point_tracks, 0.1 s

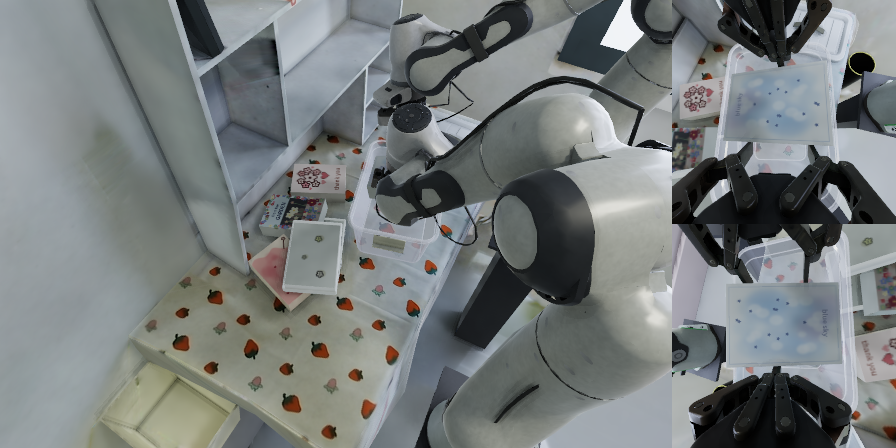R 206 -183 1138, 12 77 63, -95 -10 31, 0. L 168 -73 1057, 12 33 94, 97 18 -18, 88. Camera 989, 0 -60 -80
0: (410.8, 116.4, 1.063)
1: (414.8, 157.4, 1.135)
2: (407.4, 157.0, 1.141)
10: (403.9, 174.8, 0.944)
11: (423.4, 199.0, 1.047)
12: (381.3, 191.9, 1.066)

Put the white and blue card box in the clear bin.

0: (411.9, 119.0, 1.061)
1: (415.4, 160.5, 1.131)
2: (408.1, 160.1, 1.137)
10: (403.4, 170.6, 0.955)
11: (423.1, 192.9, 1.060)
12: (381.4, 186.8, 1.079)
